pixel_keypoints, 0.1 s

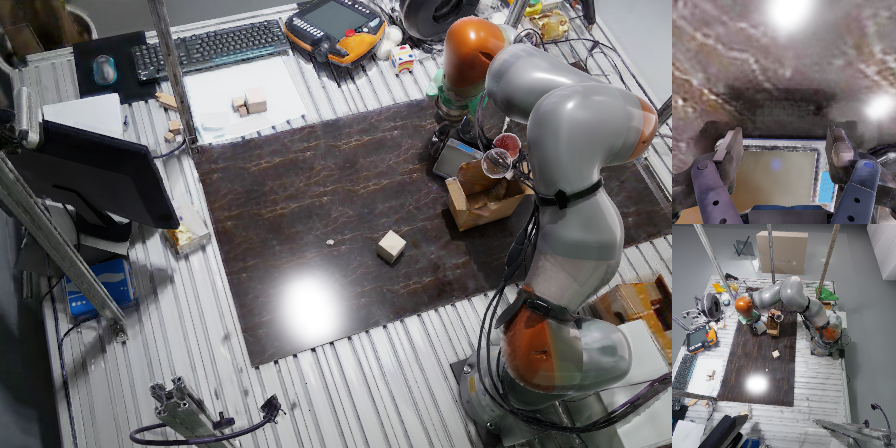R 278 -218 1596, -7 45 89, 45 -78 43, 65. Camera 1349, 7 -44 -89

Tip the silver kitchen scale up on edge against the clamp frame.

R612341499595396500606367498
